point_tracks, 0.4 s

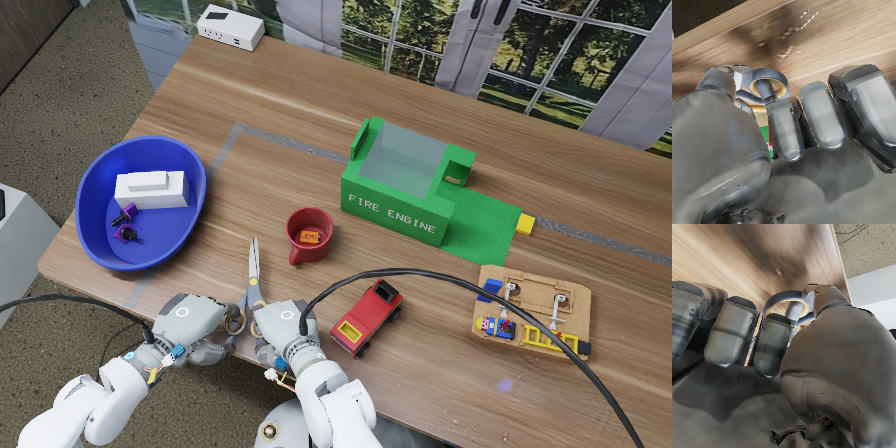R -136 200 1014, -25 39 89, 1 92 -40, 5, tips -49 -155 229, -49 -167 230, -23 -142 136, -2 -144 133, 17 -151 126. L -178 196 1019, 25 39 89, 2 -92 40, 4, tips -72 156 214, -73 170 216, -45 148 126, -24 150 123, -4 157 116. Camera 1034, 0 -46 -89
0: (268.9, 321.1, 0.908)
1: (259.4, 330.4, 1.019)
2: (258.8, 344.3, 1.009)
3: (-0.049, -0.155, 0.229)
4: (-0.049, -0.167, 0.230)
5: (-0.023, -0.142, 0.136)
6: (-0.002, -0.144, 0.133)
7: (0.017, -0.151, 0.126)
10: (205.1, 318.3, 0.912)
11: (236.3, 327.9, 1.024)
12: (235.1, 341.5, 1.014)
13: (-0.072, 0.156, 0.214)
14: (-0.073, 0.170, 0.216)
15: (-0.045, 0.148, 0.126)
16: (-0.024, 0.150, 0.123)
17: (-0.004, 0.157, 0.116)

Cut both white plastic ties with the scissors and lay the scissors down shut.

0: (268.0, 325.4, 0.928)
1: (259.6, 335.2, 1.039)
2: (258.8, 346.3, 1.031)
3: (-0.049, -0.154, 0.229)
4: (-0.049, -0.166, 0.230)
10: (209.9, 323.1, 0.930)
11: (239.2, 332.7, 1.041)
12: (238.7, 343.7, 1.033)
